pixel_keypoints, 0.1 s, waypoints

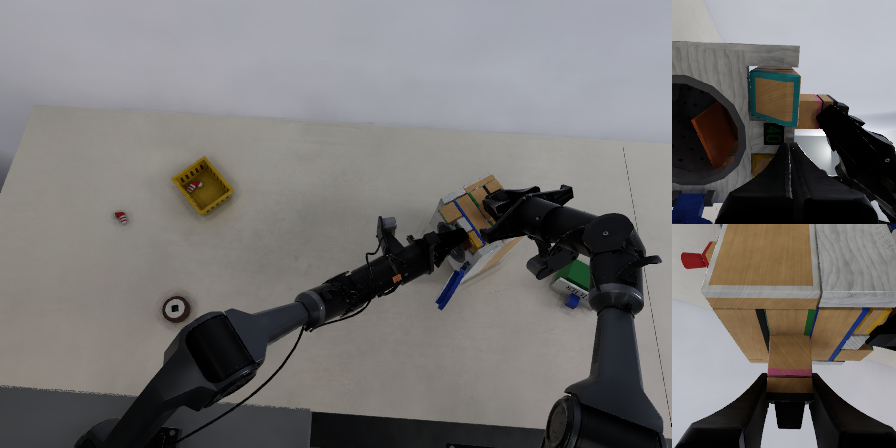R 278 -36 811, -33 -30 89, -88 44 -18, 31. L 215 22 837, 88 -44 16, -2 -38 -93, 0. Camera 966, 0 -39 -92

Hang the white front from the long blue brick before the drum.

R714499500668464497659472504 L556565513614516516612522516
